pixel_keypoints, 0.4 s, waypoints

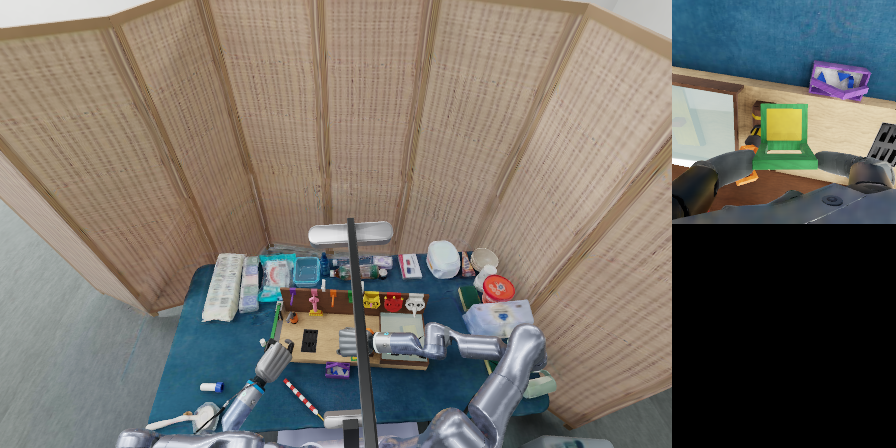R 64 404 1053, 15 54 83, -99 15 9, 45, tips -14 94 125, -23 137 135, -28 81 85, -45 82 78, -63 85 73. L -196 418 1069, -11 5 99, 75 -65 12, 65, tips -2 82 134, 13 140 149, 16 84 79, 34 90 74, 51 88 66. Camera 1252, -2 -69 -73

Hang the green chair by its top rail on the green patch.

R517657504522673504517673500t500500500i500500500m500500500 L457712500470677499447701502t500501499i500500500
